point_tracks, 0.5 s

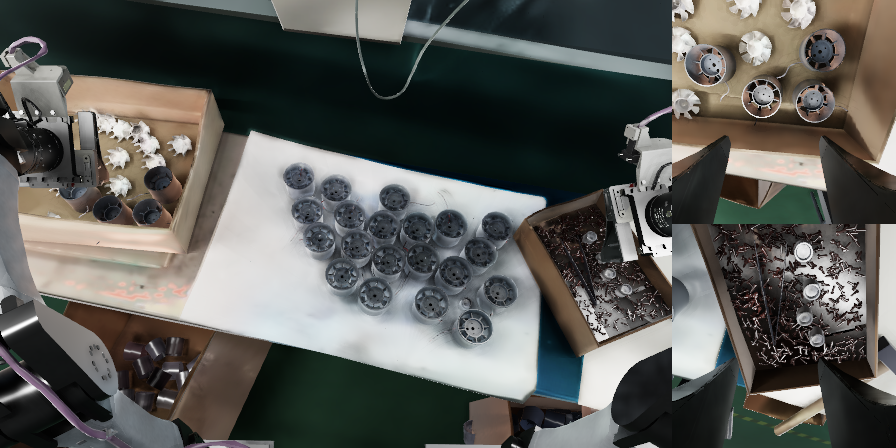R 425 37 701, -7 14 99, 99 -14 9, 60. L -382 -77 715, 1 -18 98, 100 1 0, 66. Camera 814, 0 -41 -91
0: (691.5, 240.4, 0.583)
1: (600.2, 253.2, 0.698)
2: (650.9, 245.6, 0.705)
10: (29.7, 179.5, 0.597)
11: (109.3, 172.3, 0.715)
12: (52.1, 172.1, 0.715)

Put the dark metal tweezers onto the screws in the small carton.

0: (699.6, 236.0, 0.565)
1: (604.8, 245.0, 0.682)
2: (657.4, 236.4, 0.688)
10: (29.7, 179.5, 0.597)
11: (109.6, 172.3, 0.714)
12: (52.1, 172.0, 0.715)
